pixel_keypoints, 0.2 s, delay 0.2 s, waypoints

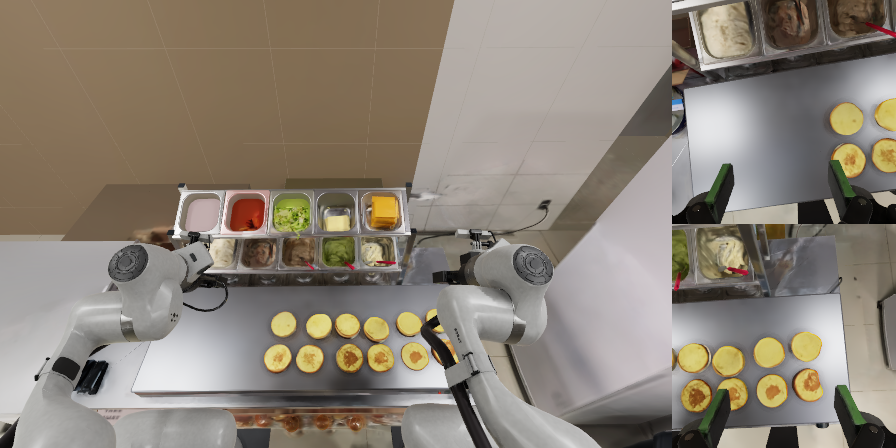R 327 155 848, -2 25 97, 100 2 1, 90. L -364 164 866, 0 28 96, 99 11 -3, 85. Camera 1116, 0 -69 -72

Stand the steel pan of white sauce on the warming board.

L391574555420591542393574552
